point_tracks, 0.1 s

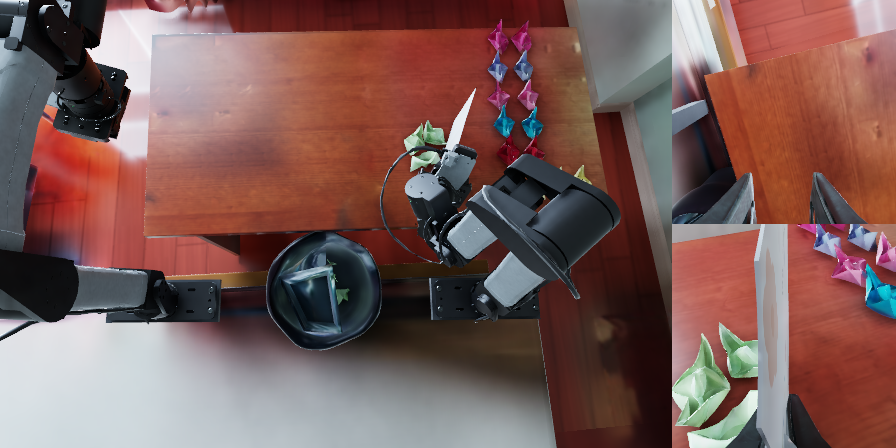R 227 -131 832, 27 -77 58, 95 31 -4, 8. L -344 -153 612, -24 15 96, 17 -97 19, 29. Camera 867, 3 -18 -98
0: (438.1, 203.5, 0.763)
1: (438.9, 158.8, 0.833)
2: (451.7, 162.8, 0.832)
10: (81.7, 86.8, 0.497)
11: (115.3, 109.4, 0.617)
12: (106.3, 138.9, 0.608)

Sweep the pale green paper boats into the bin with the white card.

0: (421.7, 202.2, 0.762)
1: (418.7, 156.9, 0.832)
2: (428.2, 158.7, 0.832)
10: (81.7, 86.9, 0.497)
11: (115.4, 109.1, 0.617)
12: (106.3, 139.1, 0.608)
